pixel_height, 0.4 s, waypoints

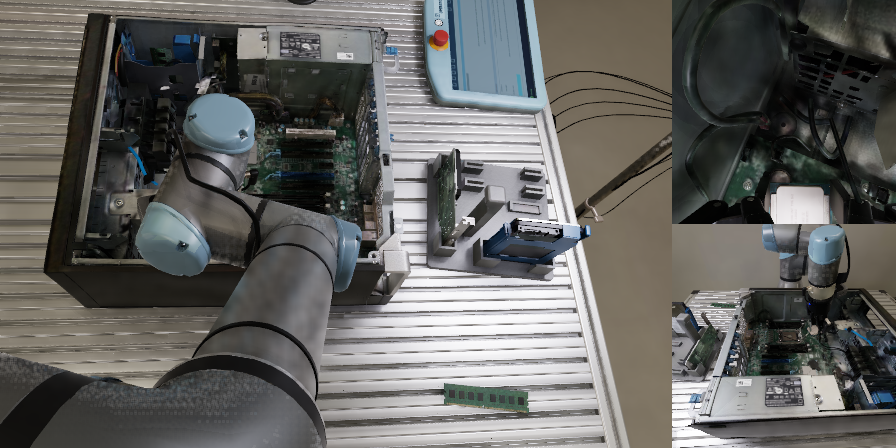R -113 828 292, -16 97 -16, -39 9 92, 52. Camera 865, 11 91 39, 99 -12 0

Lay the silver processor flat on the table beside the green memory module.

R199247057487501502460
